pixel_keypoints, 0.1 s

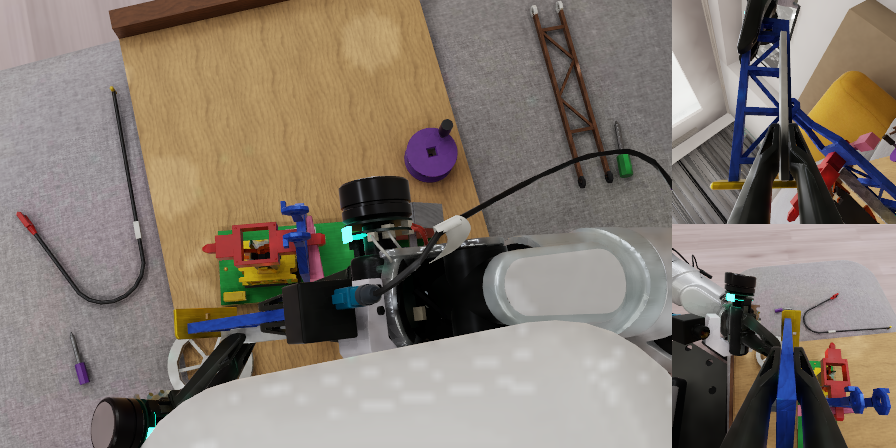R -41 63 493, -80 17 57, -11 -99 13, 8. L -75 94 568, 53 -76 -37, 72 19 67, 5. Camera 781, 0 -20 -98

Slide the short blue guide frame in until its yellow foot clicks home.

R593609500442658501440614499 L337823500426680509385674491
